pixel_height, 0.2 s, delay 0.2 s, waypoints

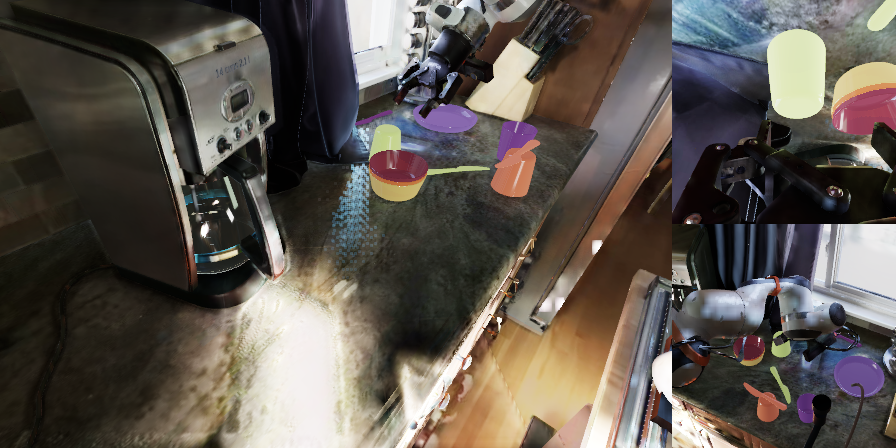R 166 294 775, -56 76 -32, 49 -1 -87, 87. Camera 422, 1 63 78, 100 -2 0

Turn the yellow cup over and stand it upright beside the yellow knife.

R397114113495494508501
